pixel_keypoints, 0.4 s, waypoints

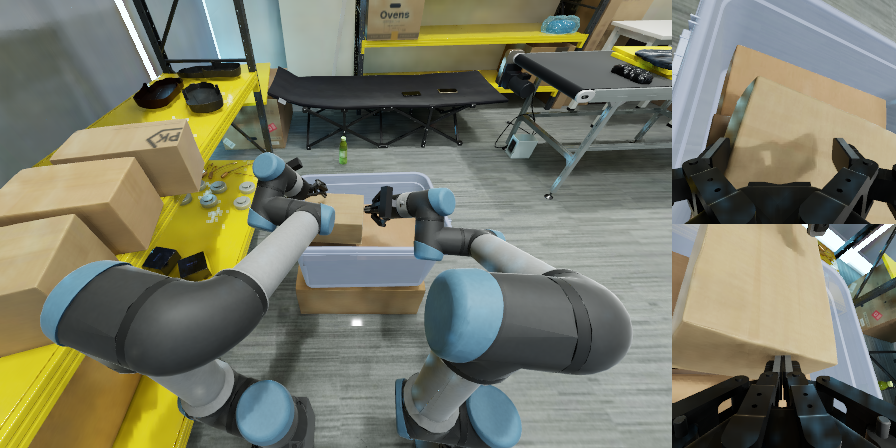R 114 -50 947, -58 3 81, 9 -99 10, 1. L -81 -82 956, 33 22 92, 88 -41 -22, 85. Camera 1240, -2 -69 -72

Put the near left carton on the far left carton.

R562446436532456438533451437 L454417433488423430463450441
